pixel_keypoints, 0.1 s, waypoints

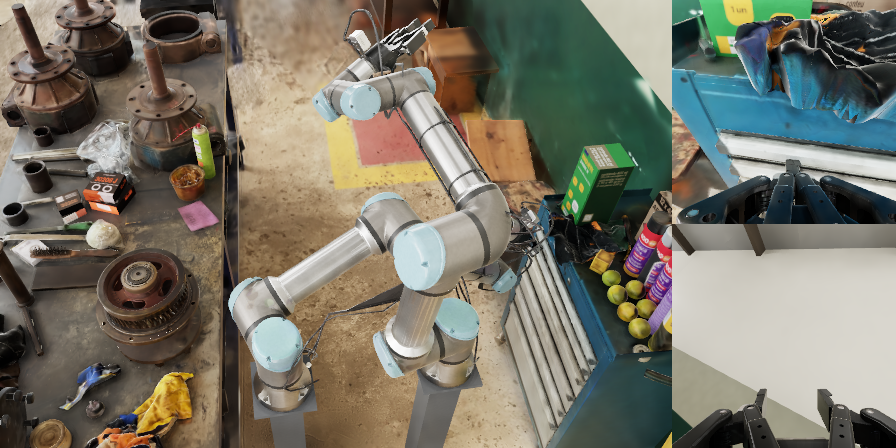R 207 -471 1438, 75 -65 10, 38 31 -87, 56. L 667 78 2007, 72 34 61, 23 71 -66, 0. Camera 2138, 0 -68 -73

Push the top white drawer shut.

R549251499580203498594203502 L681518500702537502701534498
